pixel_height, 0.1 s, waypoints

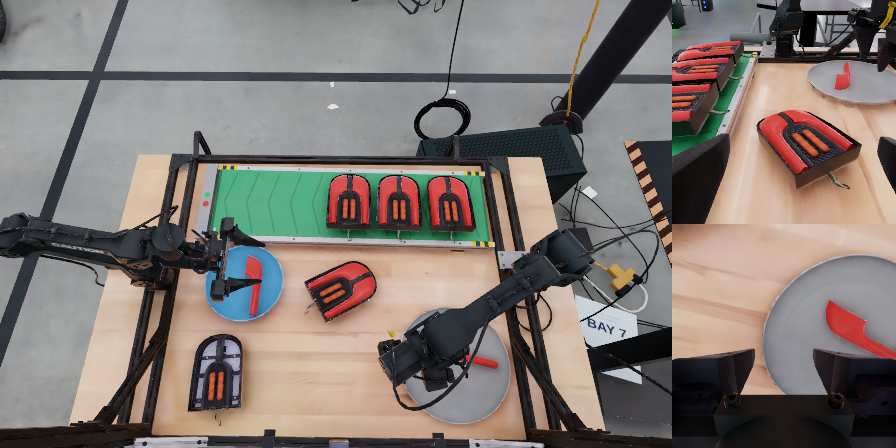R 175 928 109, 1 100 -1, 98 -1 21, 60. L -172 847 289, 97 24 -2, -3 0 -100, 79. Camera 1034, 0 91 41, 100 0 0

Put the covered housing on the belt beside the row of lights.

R447361098505443497501 L258262187500499501501
